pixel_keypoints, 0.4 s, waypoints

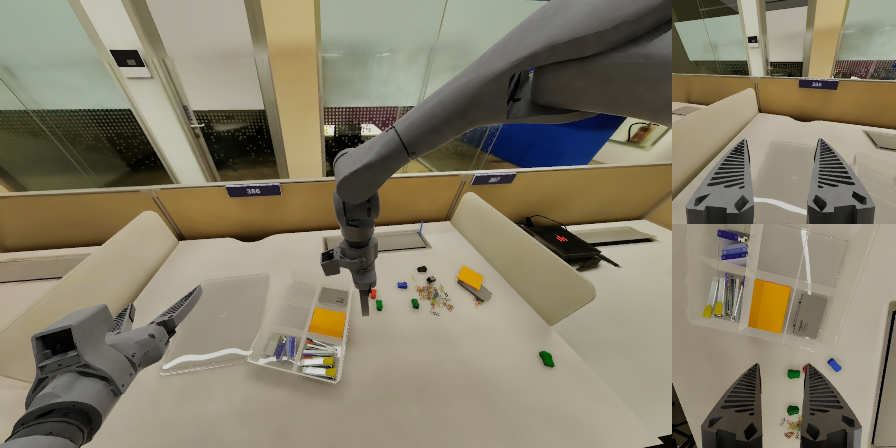R 82 226 569, 14 79 60, -3 -60 80, 80. L -384 170 425, -33 -22 92, 93 -22 28, 119. Base. Camera 631, 0 -78 -62

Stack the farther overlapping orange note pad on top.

R576557559581617551562575553 L296675499368597502292629497 B500500500
